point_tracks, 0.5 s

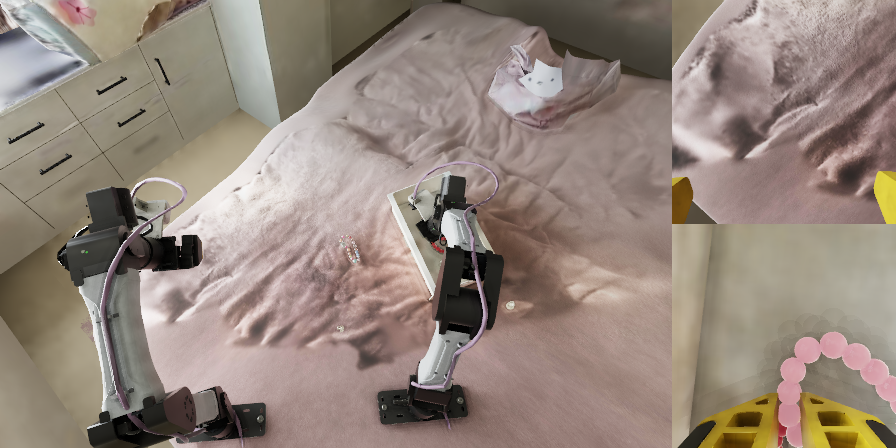R 259 10 1069, -5 12 99, 83 -54 10, 10. L -339 59 771, -4 8 100, 100 -8 4, 94. Camera 979, -2 -54 -84
0: (442.8, 222.6, 0.950)
1: (424.5, 230.7, 1.067)
2: (433.3, 224.8, 1.070)
10: (139.3, 253.2, 0.652)
11: (196.3, 250.8, 0.774)
12: (138.6, 255.7, 0.769)

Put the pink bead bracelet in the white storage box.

0: (440.5, 219.9, 0.970)
1: (422.4, 228.4, 1.087)
2: (429.7, 223.2, 1.090)
10: (139.3, 253.2, 0.652)
11: (196.4, 250.8, 0.774)
12: (138.7, 255.7, 0.769)
